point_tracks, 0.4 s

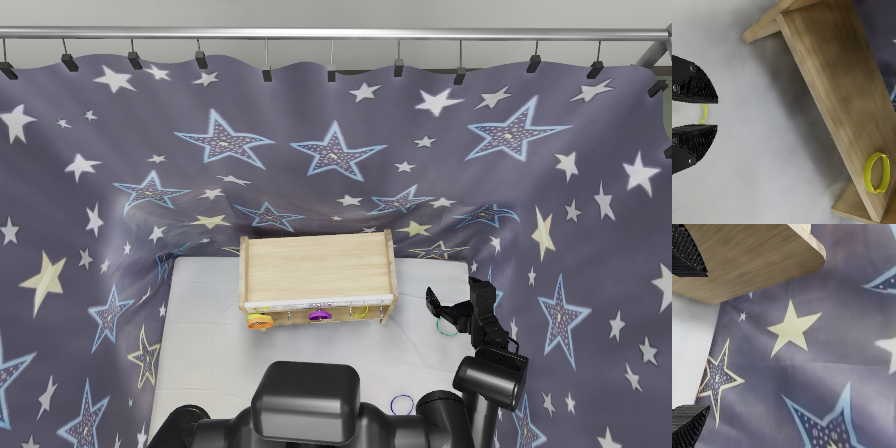R 292 154 1190, -22 -48 85, 97 -23 13, 105. L -153 453 1307, 22 -35 91, 89 45 -4, 19. Camera 1498, 0 -37 -93
0: (468.8, 312.2, 1.088)
1: (424.7, 288.5, 1.182)
2: (469.4, 277.0, 1.198)
10: (268.1, 411.7, 1.197)
11: (289.0, 384.6, 1.306)
12: (276.9, 378.3, 1.307)

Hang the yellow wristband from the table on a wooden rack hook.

10: (268.5, 408.5, 1.230)
11: (290.6, 392.1, 1.341)
12: (278.2, 384.5, 1.349)
